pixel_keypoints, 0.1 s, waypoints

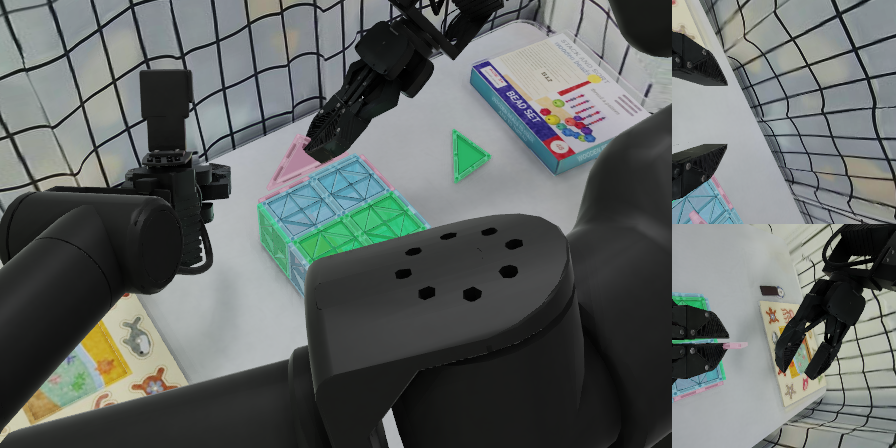R -23 -90 963, -65 74 17, -43 -55 72, 6. L -177 -56 964, -12 -20 97, 99 -4 11, 64. Camera 872, 0 -64 -77

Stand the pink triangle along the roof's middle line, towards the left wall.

R555305504488428504480415498 L327453503375425503298436504
